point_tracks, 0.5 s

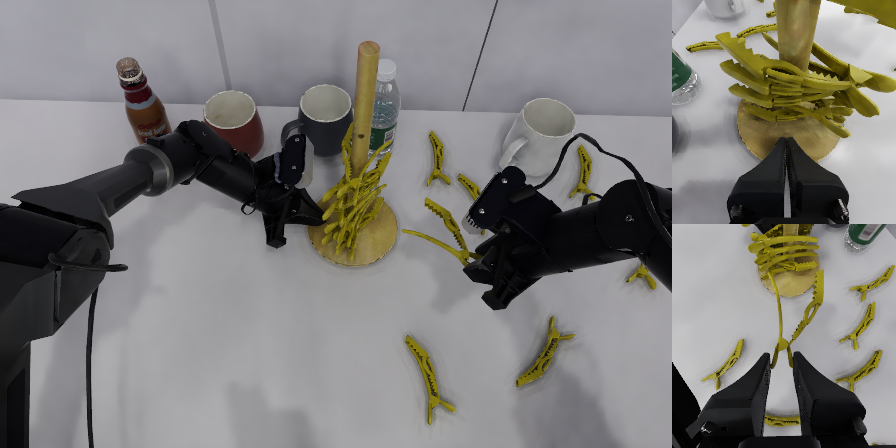R 173 46 641, -39 23 89, 60 -67 44, 23. L -28 -9 800, 70 37 61, -1 86 -51, 0. Camera 695, 2 -53 -85
0: (557.9, 242.4, 0.535)
1: (472.4, 275.5, 0.632)
2: (489.7, 250.1, 0.651)
10: (252.5, 184.2, 0.727)
11: (316.7, 223.7, 0.795)
12: (317.2, 212.2, 0.805)

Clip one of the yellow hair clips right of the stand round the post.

0: (488.2, 214.3, 0.463)
1: (420.5, 234.1, 0.575)
2: (435.5, 226.1, 0.581)
10: (251.9, 188.5, 0.733)
11: (314.2, 228.5, 0.803)
12: (314.7, 217.1, 0.813)
